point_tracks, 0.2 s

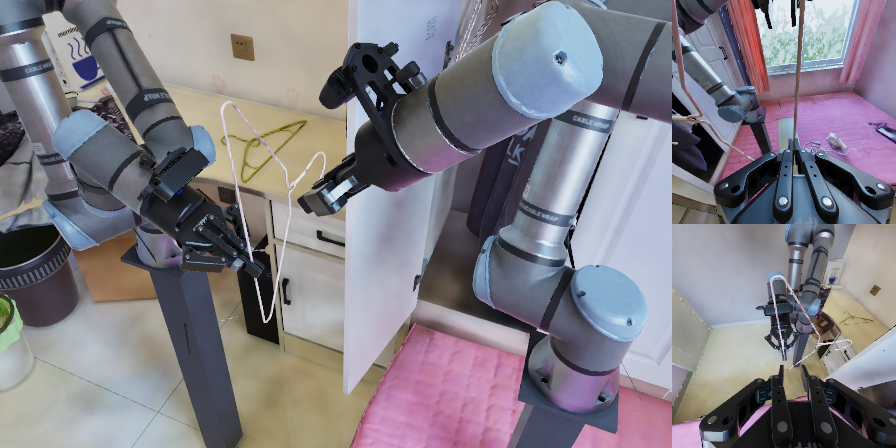R -22 -34 620, -59 29 75, 55 -55 64, 30. L -115 61 757, 79 61 2, -46 63 -63, 5. Camera 974, 0 -76 -65
0: (385.4, 154.9, 0.530)
1: (304.0, 206.3, 0.604)
2: (328.9, 184.0, 0.636)
10: (186.0, 215.4, 0.755)
11: (249.1, 273.3, 0.749)
12: (259.1, 261.3, 0.765)

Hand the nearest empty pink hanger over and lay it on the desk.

0: (397.6, 154.5, 0.523)
1: (313.9, 206.6, 0.598)
2: (338.4, 184.1, 0.629)
10: (167.1, 220.8, 0.742)
11: (239.0, 270.7, 0.748)
12: (245.7, 259.8, 0.760)
